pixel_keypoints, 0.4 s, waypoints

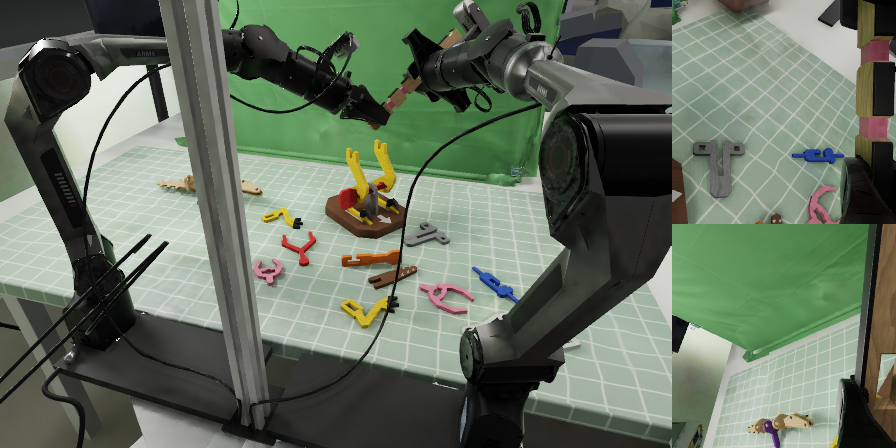R 134 -244 716, -29 -20 94, 67 65 35, 24. L 73 -181 714, 88 32 34, 29 21 -94, 8. Camera 531, 0 -84 -54

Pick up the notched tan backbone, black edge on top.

R619267500576275506584289494 L479293502549338491540339509
